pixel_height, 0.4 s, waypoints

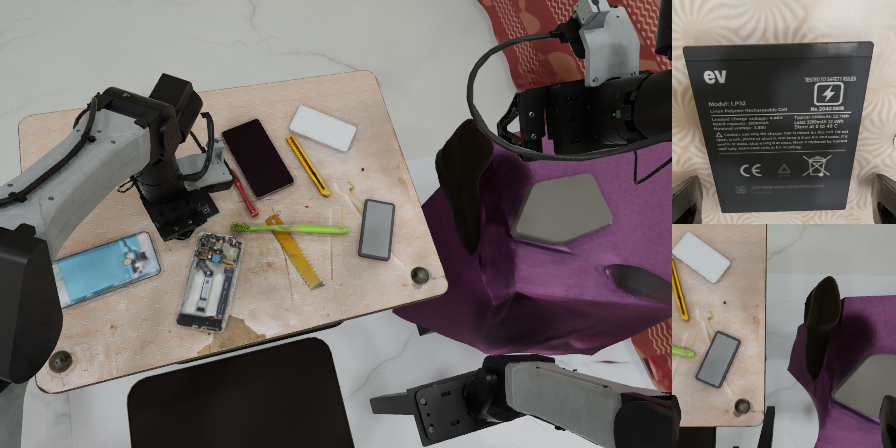R 289 407 298, -12 87 48, 96 -2 26, 98. L -162 712 292, -2 100 -3, 53 -1 -84, 84. Camera 728, 13 92 37, 99 -14 0

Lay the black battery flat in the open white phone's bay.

L174210013501498499499
